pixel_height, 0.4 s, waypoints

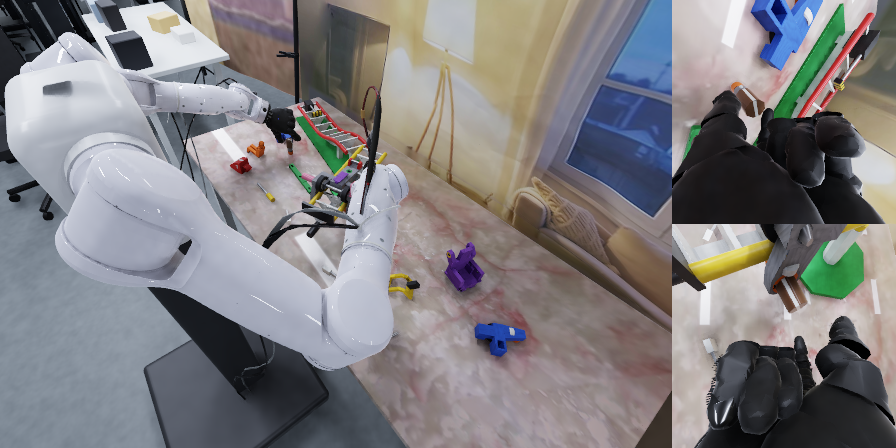R 109 657 589, 22 41 89, 21 -91 36, 38, tips -21 -126 181, -17 -177 185, -18 -134 104, -4 -136 98, 14 -135 95. L -184 704 1065, 1 100 1, 95 -1 30, 37, tips 4 130 197, 6 178 185, 1 131 108, 14 131 99, 30 132 94. Camera 773, 0 75 66, 100 0 0

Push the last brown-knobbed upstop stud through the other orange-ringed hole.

R375222115500500500503t501499500l500500500 L289141059499500500475t508508496i505493496
